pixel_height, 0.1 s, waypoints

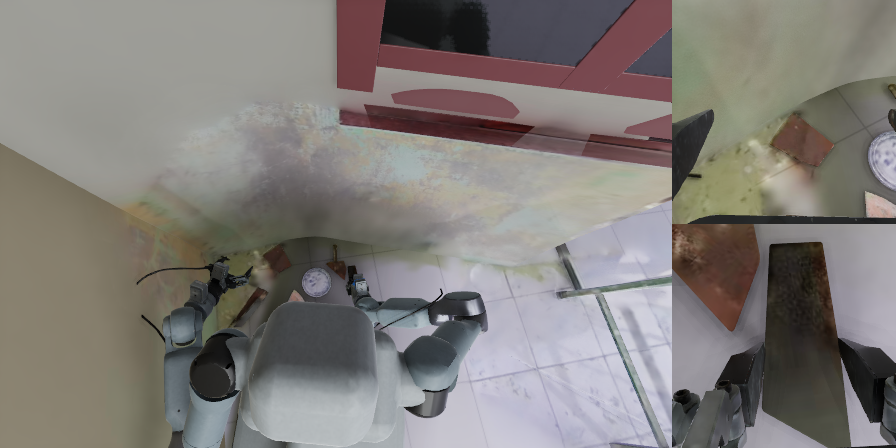R 95 1422 231, -9 86 50, 99 1 16, 47. L -333 1075 245, 27 61 74, 94 -2 -33, 101. Camera 1433, 1 94 34, 100 -1 0

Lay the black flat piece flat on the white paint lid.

R355281035500499499493
